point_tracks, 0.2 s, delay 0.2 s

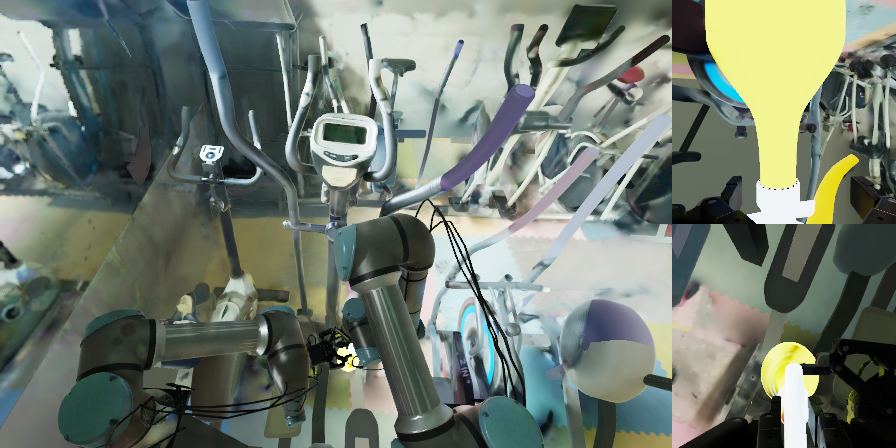R 55 460 1217, -2 64 77, -94 24 -22, 25. L 54 468 1253, 94 -24 25, -34 -73 59, 88. Camera 1912, 2 -64 -77
0: (352.2, 332.3, 1.125)
1: (355.9, 342.3, 1.222)
2: (344.8, 346.2, 1.212)
10: (320.6, 353.0, 1.223)
11: (344.8, 330.1, 1.285)
12: (354.7, 356.1, 1.221)

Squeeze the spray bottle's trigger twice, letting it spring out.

0: (352.2, 332.3, 1.125)
1: (352.9, 343.3, 1.219)
2: (348.0, 345.1, 1.215)
10: (320.8, 352.7, 1.223)
11: (346.8, 334.5, 1.273)
12: (353.0, 350.8, 1.232)
